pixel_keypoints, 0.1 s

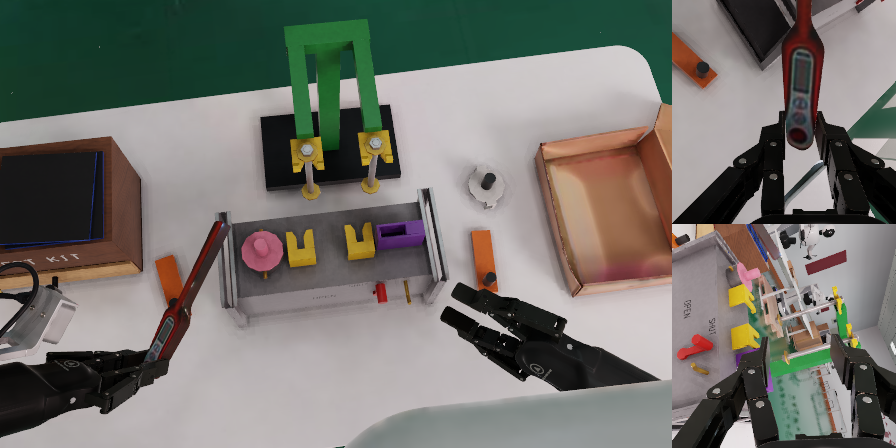R 140 94 754, -86 -46 24, 10 -60 -79, 49. L -224 170 791, 58 -3 81, 78 27 -56, 24. Camera 980, 0 -34 -94

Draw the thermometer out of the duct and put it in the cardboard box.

R716697500612643503628595498 L264741498363709492353702479
